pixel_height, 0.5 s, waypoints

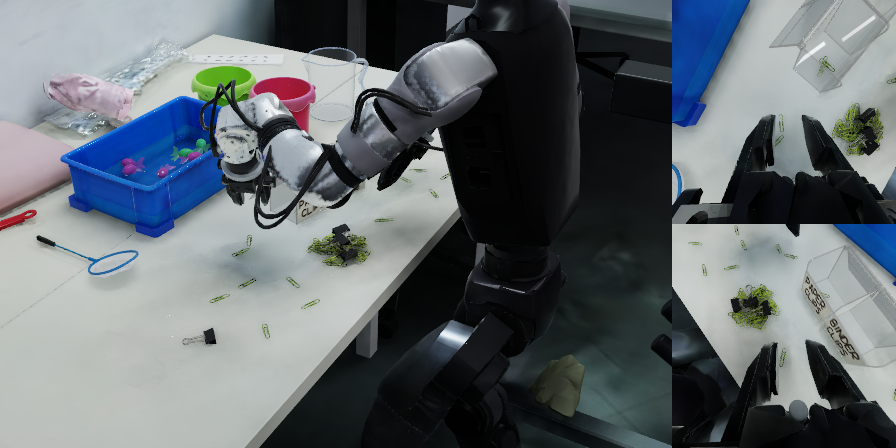R 63 688 1258, -61 75 -27, -38 2 92, 32. L -125 695 1206, 5 89 45, 100 -2 -8, 32. Camera 759, 0 52 85, 100 0 0

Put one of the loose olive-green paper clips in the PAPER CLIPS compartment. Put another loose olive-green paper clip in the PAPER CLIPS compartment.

R384217006506514494501 L248235010491489501501
